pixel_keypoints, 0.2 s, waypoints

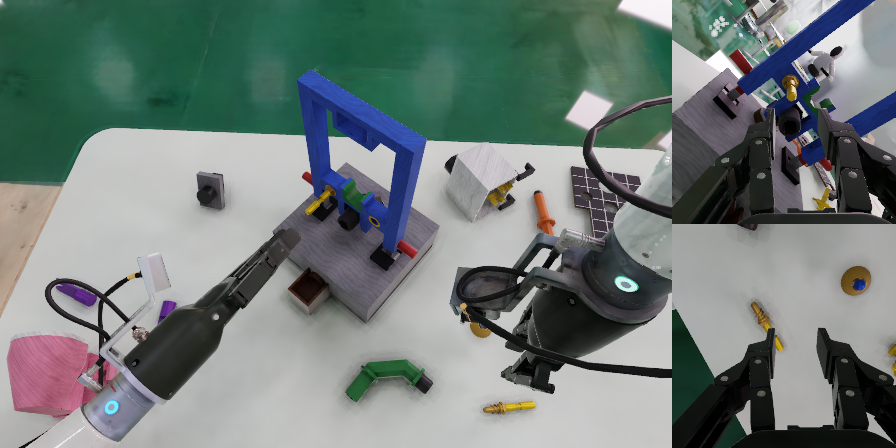R 226 173 523, 2 55 84, 35 -79 51, 34. L -68 20 558, 64 -69 34, 41 -6 -91, 34. Camera 651, -3 -49 -87

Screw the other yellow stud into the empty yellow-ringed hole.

R695687524668767511666699519 L385620500450508495450530504
